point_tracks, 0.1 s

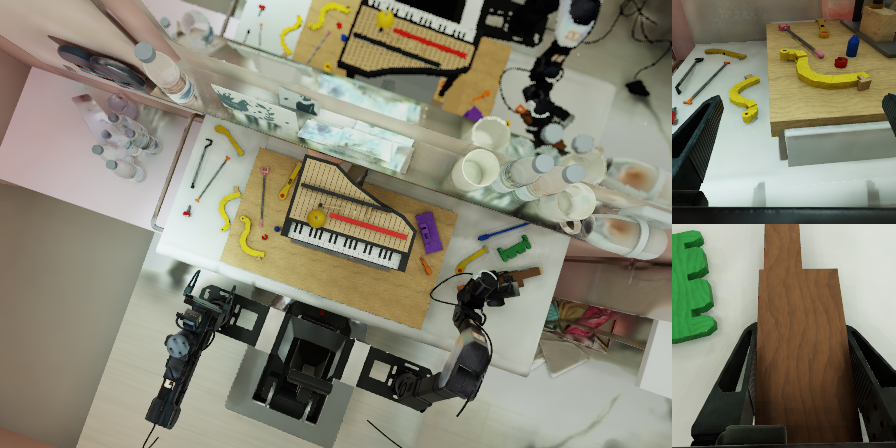R 519 177 1267, 83 -19 52, 25 97 -5, 49. L -337 163 1163, 41 -91 4, 91 41 -1, 101. Camera 1296, 0 -6 -100
0: (480.8, 292.9, 1.205)
1: (503.6, 271.0, 1.269)
2: (509.6, 293.2, 1.266)
10: (197.3, 322.1, 1.159)
11: (235.1, 291.3, 1.163)
12: (195.6, 273.6, 1.164)

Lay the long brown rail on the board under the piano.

0: (481.3, 293.0, 1.203)
1: (504.6, 273.0, 1.266)
2: (509.7, 291.4, 1.264)
10: (197.3, 322.1, 1.159)
11: (234.5, 291.0, 1.163)
12: (196.2, 273.9, 1.164)
